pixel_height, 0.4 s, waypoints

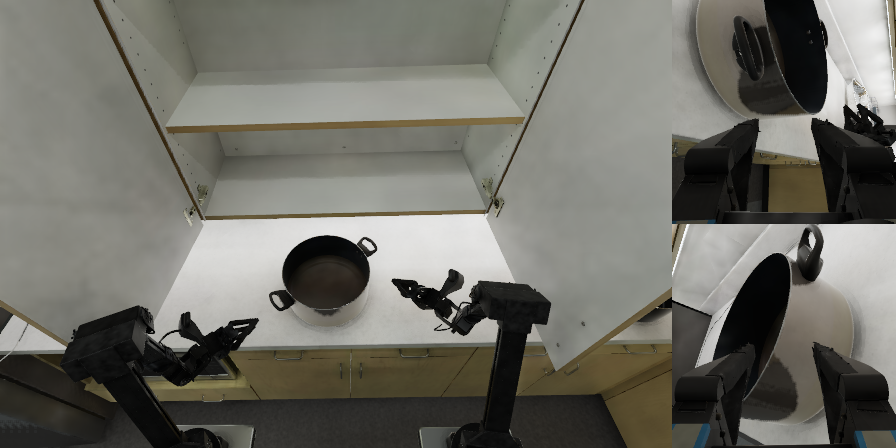R 173 890 547, -63 25 73, 56 80 21, 45. L -253 868 407, 60 32 73, 46 -89 2, 40. Camera 1077, -2 74 67, 100 3 0

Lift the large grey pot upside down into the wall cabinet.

R382251142490500545501 L265317155487495469502
